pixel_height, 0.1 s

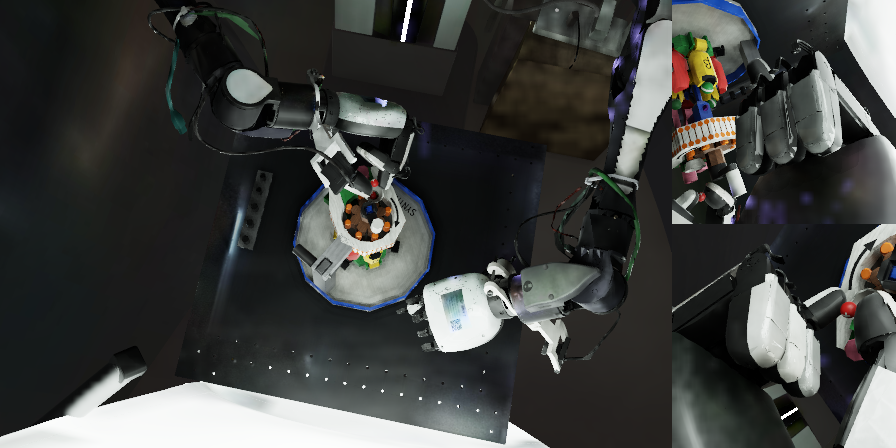R 54 974 309, 16 87 -47, -95 0 -32, 8, tips 20 88 70, 20 55 74, 16 74 8, 35 72 0, 52 73 -14. L 170 1031 163, -11 81 57, -88 18 -44, 90, tips 29 -128 71, 26 -12 75, 20 -72 11, 36 -69 -3, 50 -67 -14. Camera 1182, 0 97 25, 100 0 0

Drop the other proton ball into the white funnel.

R374186206500499500492t500500500i500500500r500500500 L456297150500500500505t500501500i500499500m500500500
